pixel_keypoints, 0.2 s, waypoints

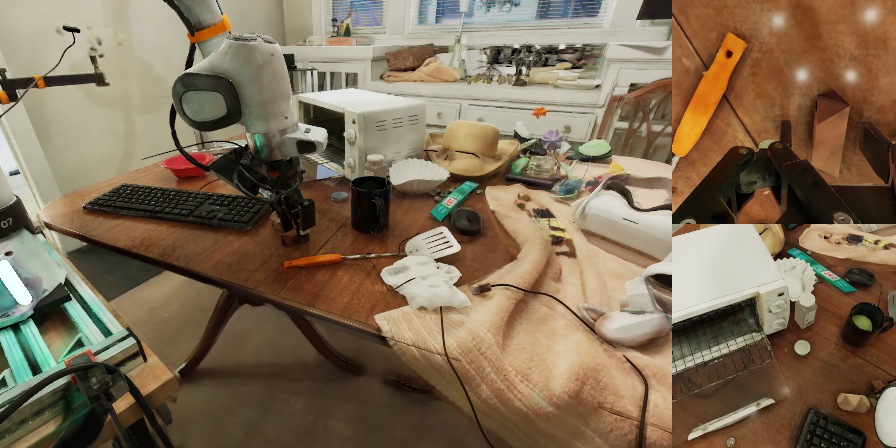R -79 19 681, 12 84 53, -63 -35 70, 51. Camera 353, -2 -88 -47

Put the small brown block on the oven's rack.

R449433502470526505453507499
